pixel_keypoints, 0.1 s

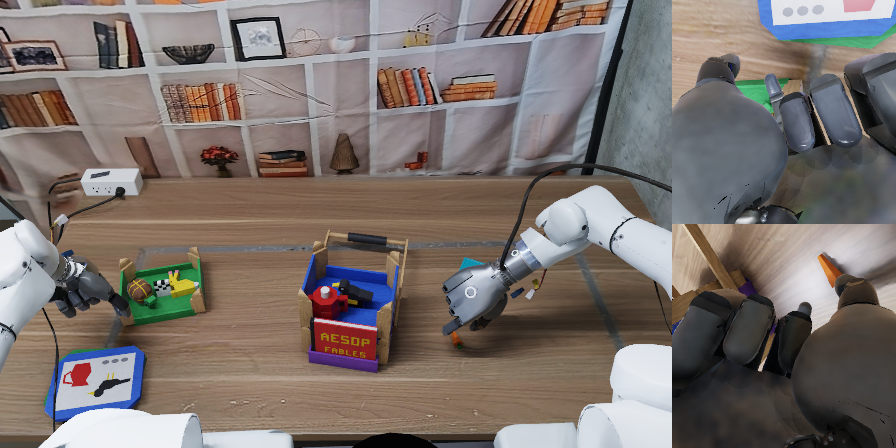R 246 201 1106, -3 46 89, 99 -8 7, 32, tips -61 -143 232, -59 -184 231, -28 -136 138, -7 -141 132, 7 -152 120. L -407 169 1072, 50 80 33, -62 7 78, 31, tips -65 147 221, -65 187 220, -32 148 126, -15 158 120, 5 162 111. Camera 963, -1 -73 -68

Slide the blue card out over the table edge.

R640623500611655500639651500t500500500i500501500m500500500 L236563508273634508283635505t500501500i500500500m500500500r500500500
